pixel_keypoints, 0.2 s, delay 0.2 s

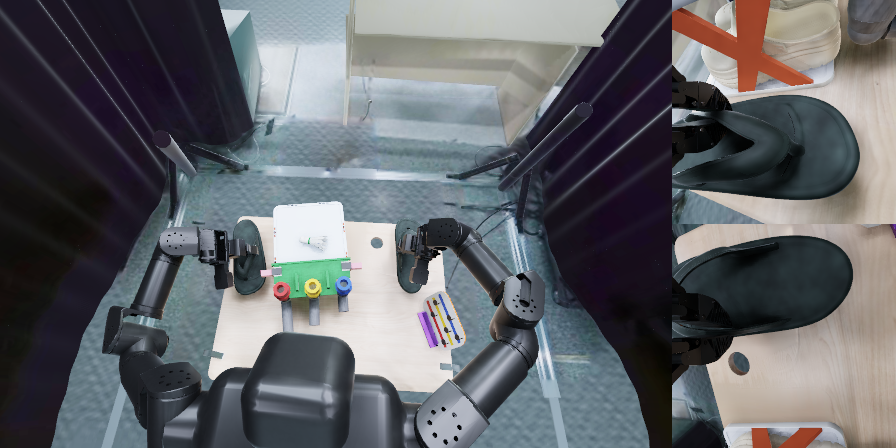R 234 91 1223, -17 18 97, -97 -20 -14, 6. L -290 97 1220, 36 13 92, -92 18 34, 7. Camera 1233, 1 -44 -90

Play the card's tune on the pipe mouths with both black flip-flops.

R574541459563547463559546464 L387533448408537452413536454
